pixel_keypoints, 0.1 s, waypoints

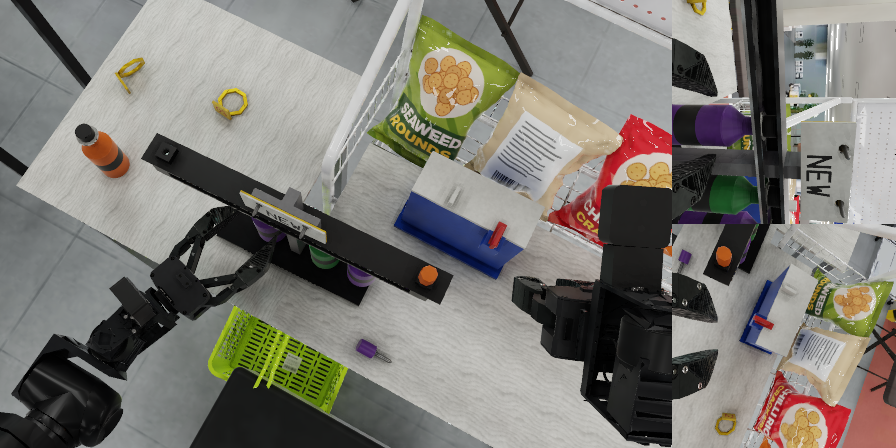R 230 67 684, 4 -15 99, 100 7 -3, 30. L -109 -2 893, 73 -65 20, 68 71 -20, 62. Camera 975, 0 -26 -96

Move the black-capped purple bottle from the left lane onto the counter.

R747638500687588500729593500 L367574500450519500415463500
